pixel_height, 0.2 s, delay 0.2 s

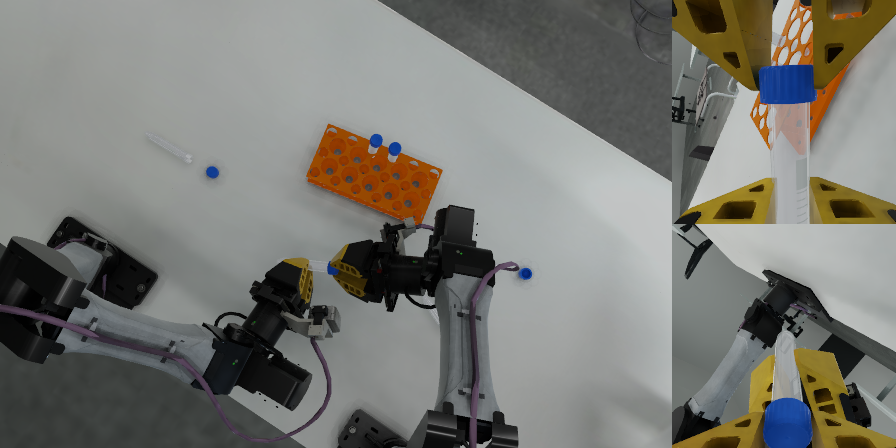R 6 827 6, -93 35 9, 18 67 -72, 20. L -51 844 8, 50 37 79, 23 82 -53, 13. Camera 971, 0 100 9, 100 0 0

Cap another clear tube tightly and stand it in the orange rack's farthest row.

R340271147461513504488 L305269128498498498487
